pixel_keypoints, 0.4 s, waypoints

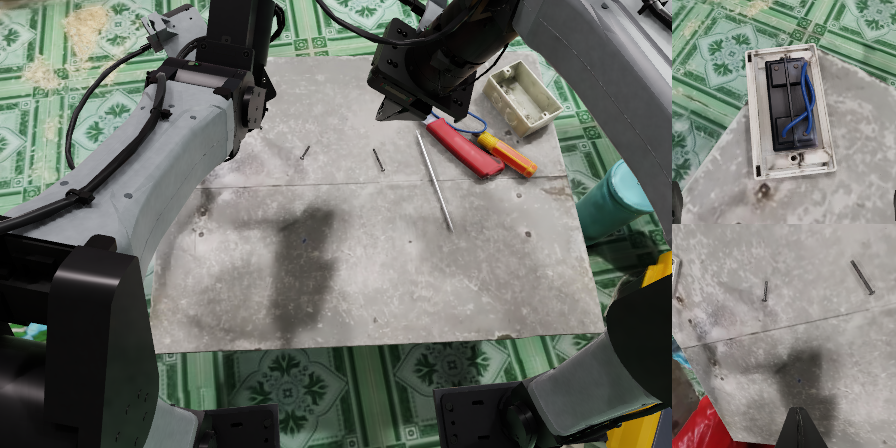R 54 -128 528, -40 24 88, 87 40 29, 0. L -172 -165 611, -41 -27 87, 81 -54 22, 98. Camera 640, 4 -30 -95

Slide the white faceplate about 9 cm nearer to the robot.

R590233522517317509531331510 L400321548410279536337349535
